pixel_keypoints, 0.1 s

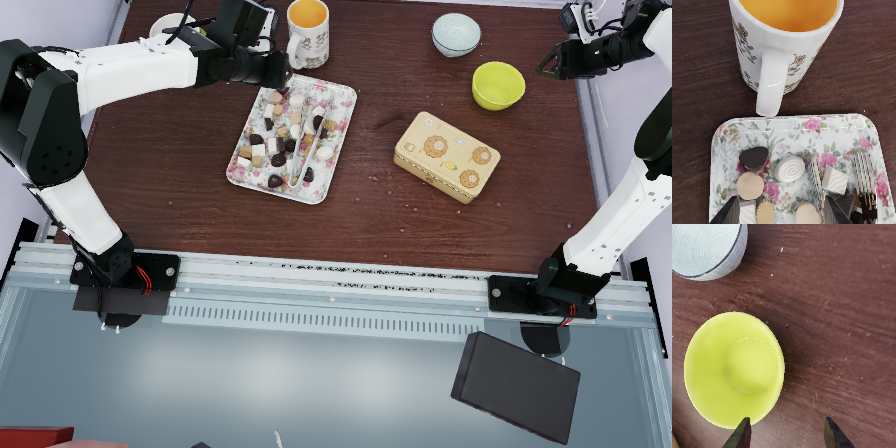R 444 -322 843, -38 -9 92, 92 -16 36, 44. L -118 -311 819, 34 -26 90, 93 25 -28, 51. Camera 780, 1 -34 -94

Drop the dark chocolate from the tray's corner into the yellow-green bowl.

R752251535689276533709275529 L418274548457278547429266535
